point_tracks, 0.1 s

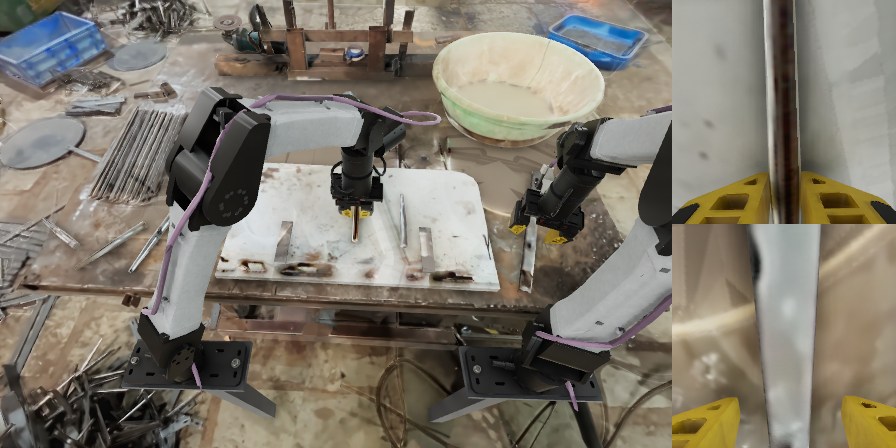R 412 19 695, 3 57 82, 92 30 -25, 53. L 42 -23 717, 3 57 82, 100 4 -7, 14. Camera 607, -3 -57 -82
0: (563.7, 195.9, 0.596)
1: (515.0, 227.6, 0.704)
2: (552.2, 238.4, 0.686)
10: (356.8, 174.5, 0.619)
11: (363.6, 213.6, 0.716)
12: (347.7, 212.9, 0.718)

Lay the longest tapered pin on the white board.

0: (563.7, 195.9, 0.597)
1: (515.8, 227.8, 0.703)
2: (551.3, 238.1, 0.686)
10: (356.9, 173.7, 0.618)
11: (360.7, 212.5, 0.715)
12: (351.4, 212.2, 0.717)
